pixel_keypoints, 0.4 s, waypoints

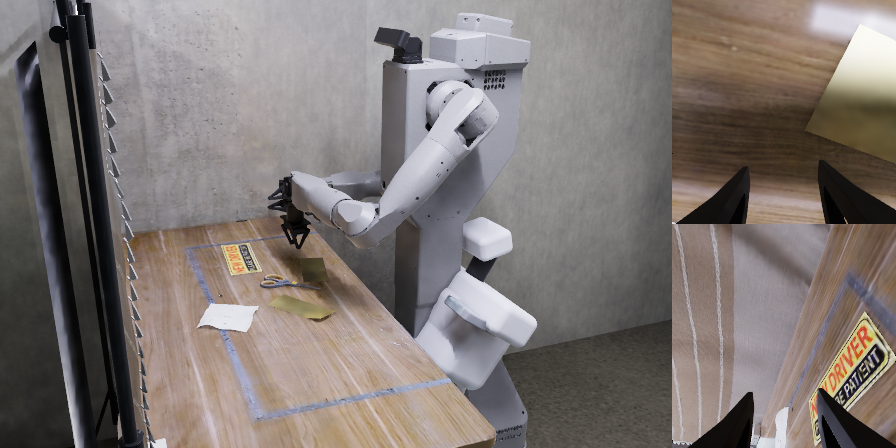R -235 -78 2352, -86 23 -45, -7 83 56, 39. L -138 67 2212, -2 92 38, 50 34 -80, 41. Camera 874, 0 -94 -34

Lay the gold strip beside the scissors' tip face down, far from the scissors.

R465458500436456499436480501 L474482502475538495473526504
